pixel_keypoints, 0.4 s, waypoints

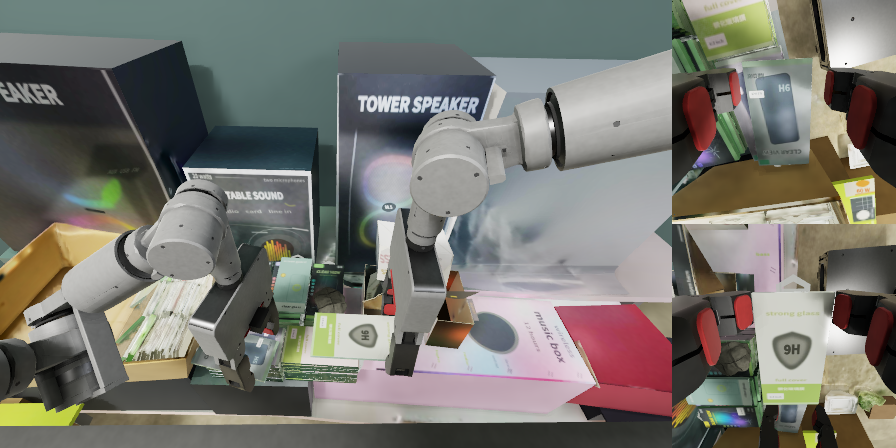R 121 238 625, -1 74 67, -6 67 -74, 82. L -181 301 675, -2 73 68, -31 64 -70, 106. Base. Camera 803, 2 -74 -67

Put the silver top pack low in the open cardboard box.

R565618500554637493558696508 L412654502407733502434656502
